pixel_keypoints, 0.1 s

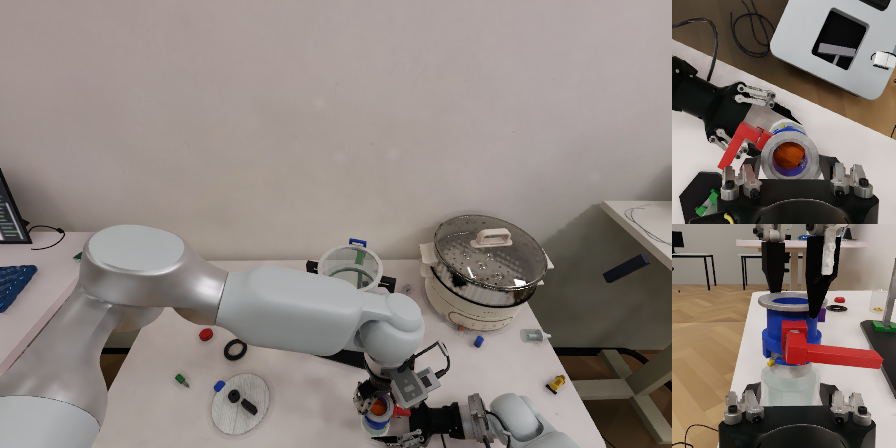R 91 455 725, -94 20 29, 10 -64 76, 63. L 89 380 662, 1 76 65, -91 28 -31, 64. Camera 833, -1 -76 -65

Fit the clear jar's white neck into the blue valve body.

R592793500539810522539780479 L547734505532778514551764495
